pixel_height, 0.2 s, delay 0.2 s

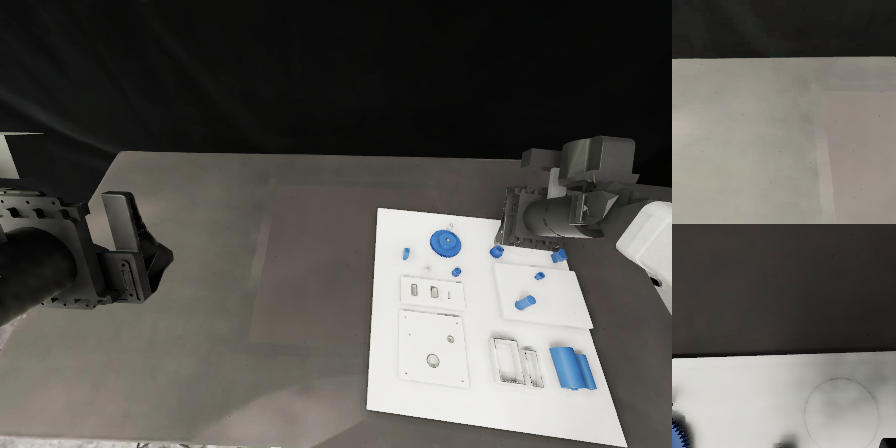R 328 475 250, 8 86 51, 99 0 -15, 36. L -233 297 135, 4 62 78, 100 -1 -4, 74. Camera 533, 0 85 52, 100 0 0

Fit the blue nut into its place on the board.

R502249034494501501499 L133259236500500500500
